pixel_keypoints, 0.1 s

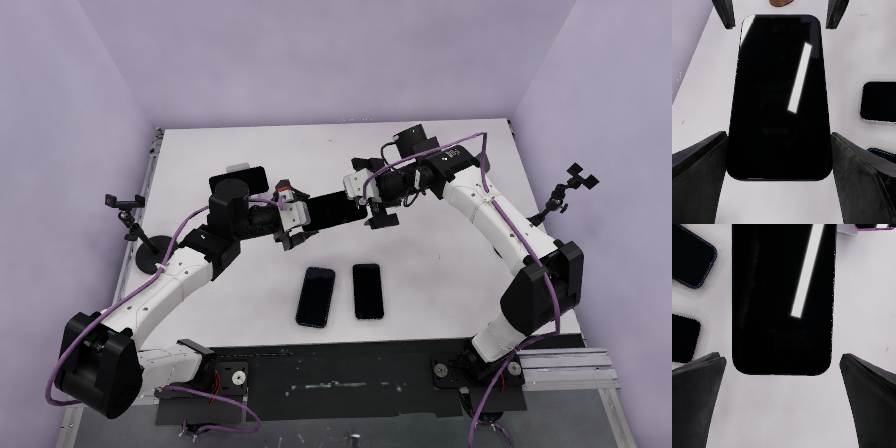R 56 -48 886, -76 27 59, -27 -96 10, 86. L -55 -20 875, 89 -20 40, 26 96 -11, 71. Camera 963, -1 -52 -85

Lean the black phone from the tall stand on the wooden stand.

R568443503528506502514432504 L420503500478503502471469497
